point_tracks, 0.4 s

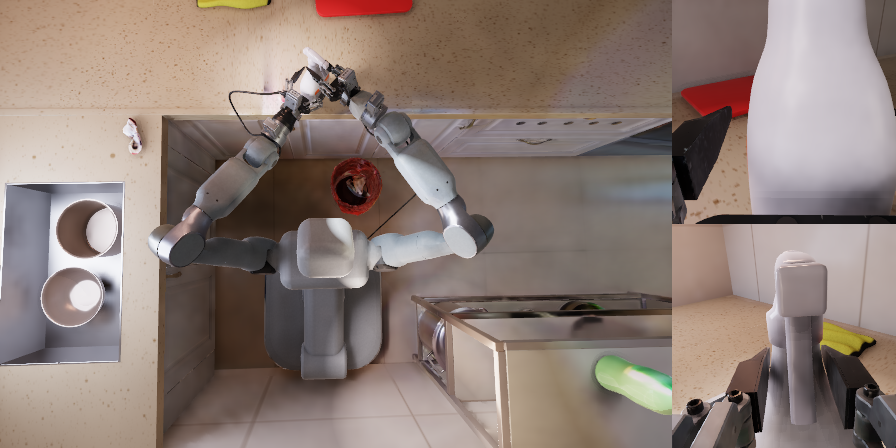R -64 -450 970, -76 -65 8, 66 -75 9, 36. L -60 -453 1052, 55 -83 8, 83 56 -1, 88. Camera 1942, 4 -8 -100
0: (345.4, 91.0, 0.960)
1: (306.7, 71.6, 0.968)
2: (319.7, 57.7, 0.972)
10: (294.2, 107.4, 1.043)
11: (331.0, 85.8, 1.052)
12: (301.7, 66.3, 1.053)

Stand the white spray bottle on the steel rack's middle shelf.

0: (346.2, 89.8, 0.957)
1: (311.7, 65.2, 0.964)
2: (316.5, 60.2, 0.965)
10: (294.8, 108.1, 1.046)
11: (331.7, 87.0, 1.057)
12: (302.0, 67.1, 1.057)
